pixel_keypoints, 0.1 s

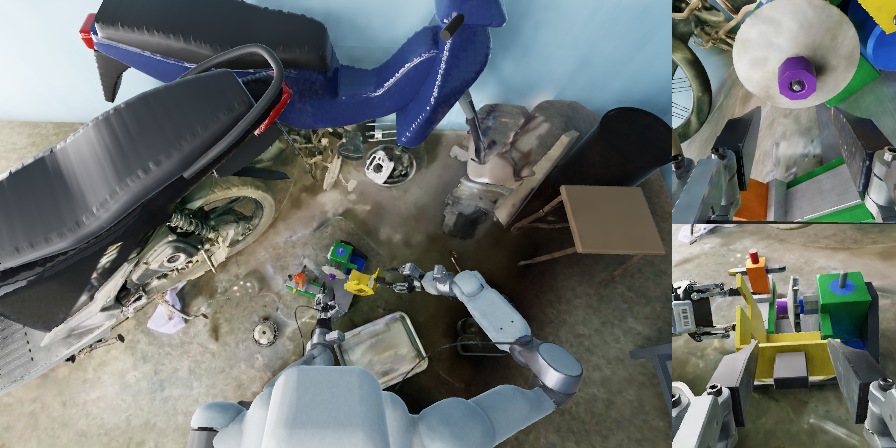R 171 187 1344, -82 -2 58, 35 -81 46, 47. L -31 245 1481, 8 -76 65, 63 55 56, 46. Camera 1557, 1 -44 -90

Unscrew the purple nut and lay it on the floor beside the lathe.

R559554476530571490535550488 L491635507495596503489588502
